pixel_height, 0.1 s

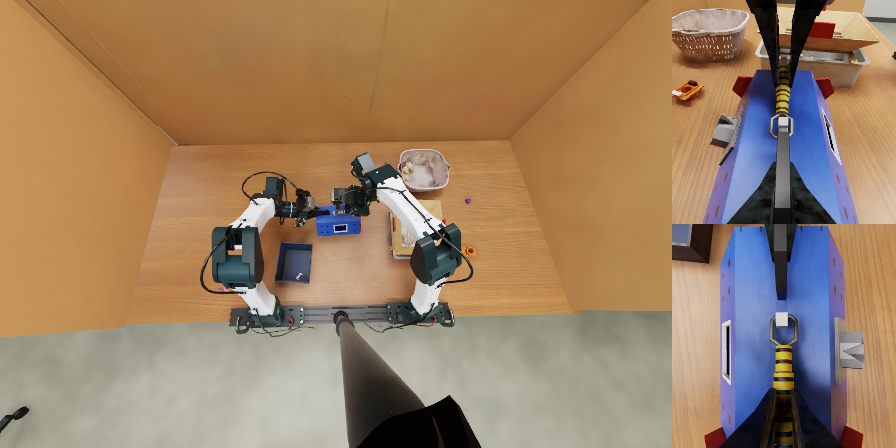R 43 758 334, -41 91 -3, -5 1 100, 11. L -52 765 327, 94 34 5, 6 -2 -100, 6. Camera 896, 0 94 35, 100 0 0

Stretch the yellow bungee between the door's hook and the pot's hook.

R352209148500500499489 L321213131500500500494
